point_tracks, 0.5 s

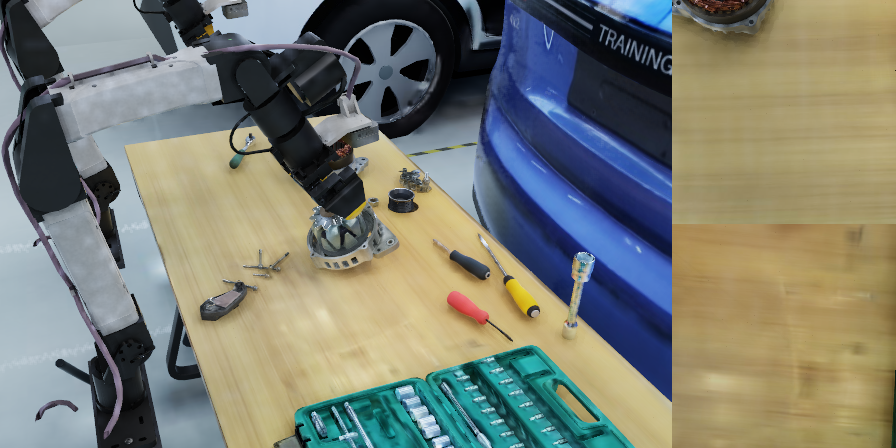R 0 -40 1017, 48 62 62, 45 43 -78, 94. L -218 -307 1354, 46 66 59, 34 48 -81, 94. Camera 759, 0 -86 -52
0: (291.3, 134.6, 0.943)
1: (318.5, 179.3, 1.061)
2: (355.4, 211.9, 0.972)
10: (180.2, 3.4, 1.283)
11: (224.9, 67.5, 1.308)
12: (212.0, 48.9, 1.400)

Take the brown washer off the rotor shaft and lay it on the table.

0: (291.8, 137.6, 1.015)
1: (320.2, 176.7, 1.134)
2: (356.7, 204.7, 1.044)
